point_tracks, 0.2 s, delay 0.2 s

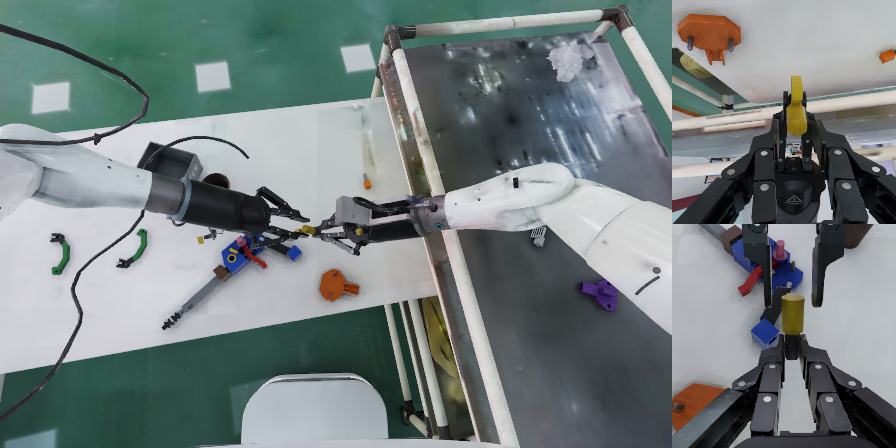R -39 18 718, -78 13 61, 4 -96 26, 12. L -68 8 682, 75 20 63, 3 -96 26, 28. Camera 809, 5 -32 -95
0: (364.1, 225.2, 0.645)
1: (318.1, 239.5, 0.714)
2: (318.8, 225.4, 0.722)
10: (250.5, 215.3, 0.607)
11: (303.9, 216.6, 0.689)
12: (302.5, 239.1, 0.676)

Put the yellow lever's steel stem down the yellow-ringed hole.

0: (364.1, 225.3, 0.645)
1: (318.2, 236.9, 0.715)
2: (318.7, 228.1, 0.721)
10: (252.5, 215.4, 0.609)
11: (305.1, 223.2, 0.687)
12: (304.6, 232.5, 0.681)
